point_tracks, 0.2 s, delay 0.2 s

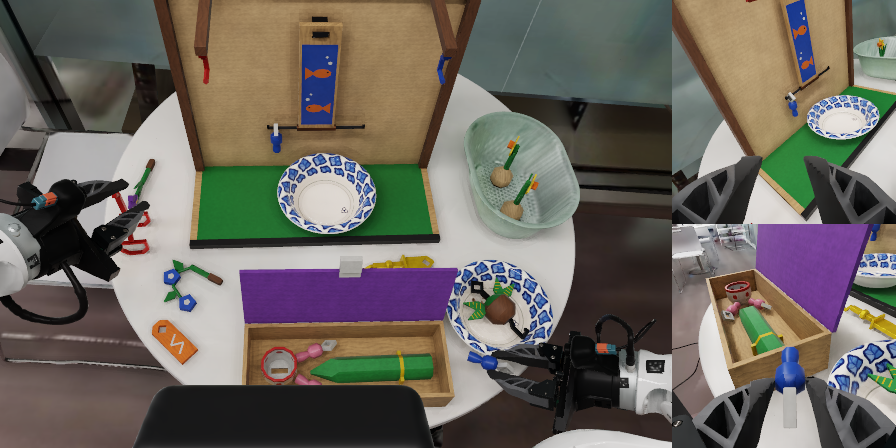R 232 203 793, -88 -10 47, 38 -74 56, 19. L -261 -35 704, 45 -45 77, 75 65 -6, 27. Camera 847, 6 -53 -84
0: (588.7, 384.4, 0.737)
1: (494.6, 376.9, 0.782)
2: (500.5, 353.2, 0.804)
10: (51.7, 241.2, 0.611)
11: (145.1, 208.6, 0.702)
12: (118.0, 184.5, 0.705)

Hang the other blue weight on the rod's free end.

0: (577.7, 376.6, 0.698)
1: (482.1, 356.6, 0.753)
2: (486.7, 345.2, 0.765)
10: (84.2, 242.3, 0.619)
11: (168.7, 202.4, 0.709)
12: (140.3, 177.1, 0.705)
